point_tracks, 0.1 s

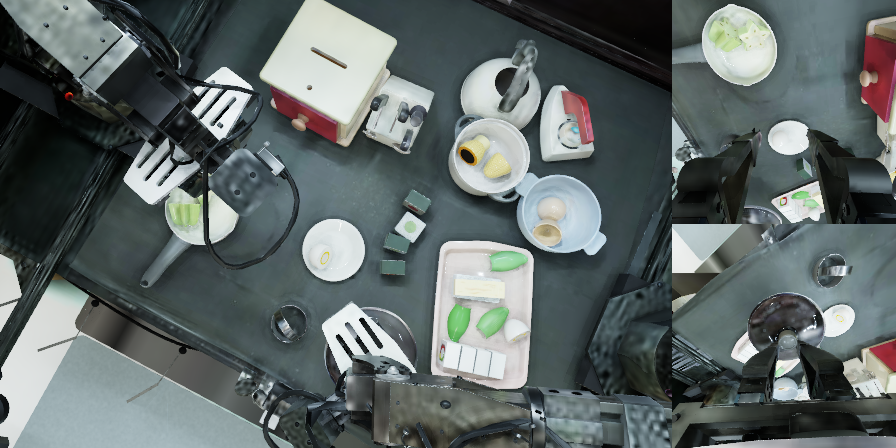R 52 161 548, 2 11 99, -57 -82 11, 23. L -135 -70 531, 13 22 97, 64 -76 9, 40. Camera 717, 0 -12 -99
0: (386.4, 376.2, 0.429)
1: (387.6, 368.6, 0.546)
2: (367.7, 339.5, 0.550)
10: (175.7, 120.7, 0.415)
11: (240.3, 146.8, 0.534)
12: (207.6, 184.2, 0.529)

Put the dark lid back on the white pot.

0: (410.6, 300.4, 0.415)
1: (398.4, 301.6, 0.533)
2: (388.8, 287.8, 0.535)
10: (175.8, 120.4, 0.415)
11: (240.2, 147.0, 0.534)
12: (207.9, 183.8, 0.528)
